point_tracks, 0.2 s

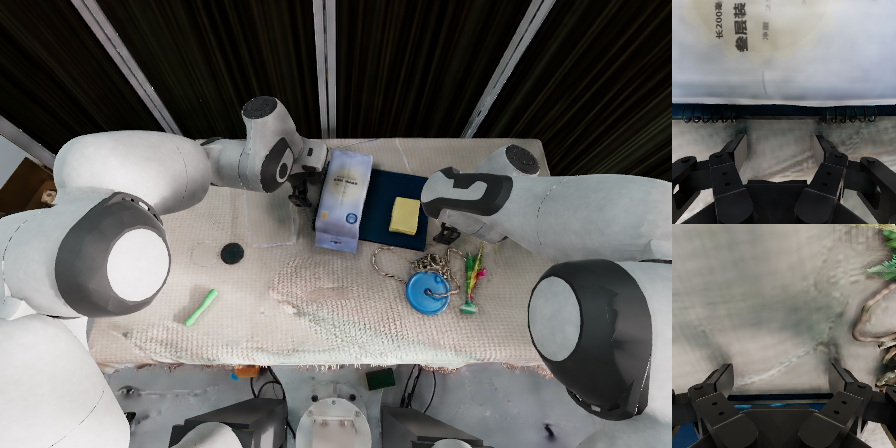R 268 -2 943, -20 35 92, -19 90 -39, 85. L -71 -85 968, 22 41 88, -20 91 -37, 60. Camera 879, 1 -38 -93
0: (462.5, 205.1, 0.833)
1: (440.3, 205.7, 0.963)
2: (437.0, 241.8, 0.923)
10: (295.2, 167.6, 0.862)
11: (306.2, 205.4, 0.953)
12: (312.9, 179.4, 0.983)

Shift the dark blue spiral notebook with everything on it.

0: (460.7, 202.9, 0.844)
1: (439.0, 203.1, 0.974)
2: (435.4, 238.9, 0.935)
10: (295.7, 167.7, 0.865)
11: (305.8, 205.2, 0.957)
12: (312.3, 179.3, 0.986)
